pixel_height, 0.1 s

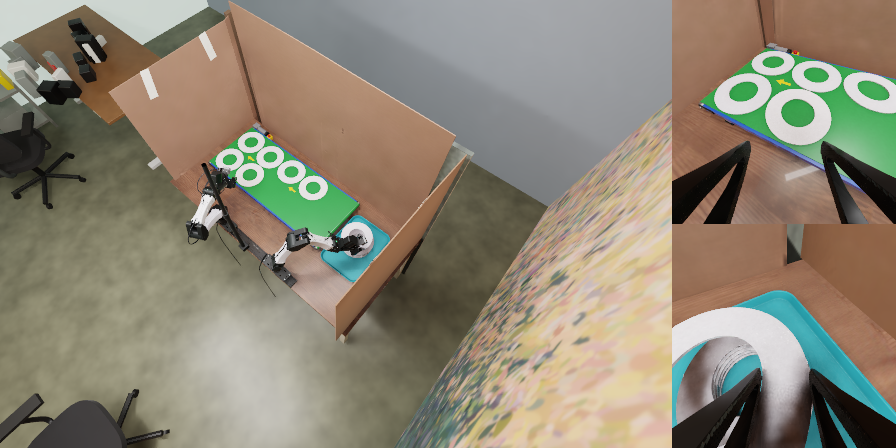R 160 1911 821, 71 64 28, 35 2 -94, 49. L -685 1789 1249, 22 54 81, 97 0 -26, 72. Camera 2001, 0 89 45, 100 0 0

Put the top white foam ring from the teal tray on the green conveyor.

R362244110501500496496 L231178212500500500501
